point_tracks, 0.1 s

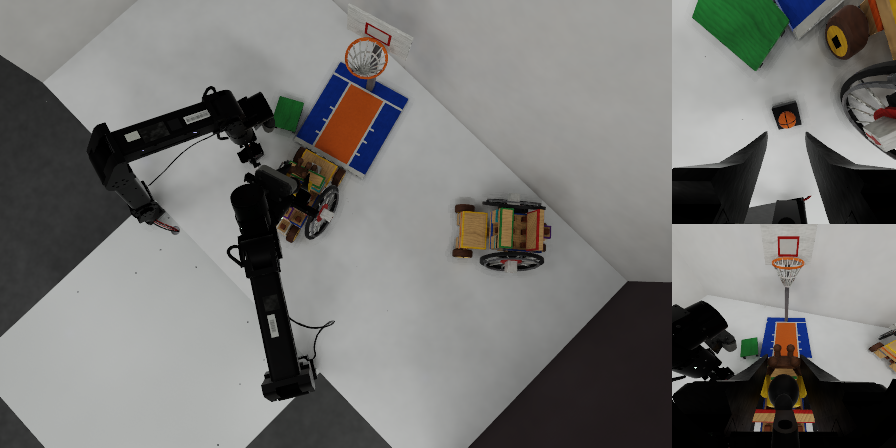R -83 -111 986, 41 -69 59, 88 48 -4, 42. L -231 -208 1181, 0 11 99, 42 90 -10, 47. Camera 1233, 0 -11 -99
0: (270.8, 210.2, 0.914)
1: (285.6, 166.3, 0.987)
2: (310.4, 179.8, 0.984)
10: (237.7, 129.8, 1.061)
11: (252.5, 155.8, 1.177)
12: (242.3, 133.1, 1.184)

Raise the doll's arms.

0: (270.8, 210.3, 0.914)
1: (293.9, 170.9, 0.986)
2: (301.9, 175.3, 0.985)
10: (238.8, 131.7, 1.074)
11: (253.4, 157.1, 1.190)
12: (243.5, 135.0, 1.197)
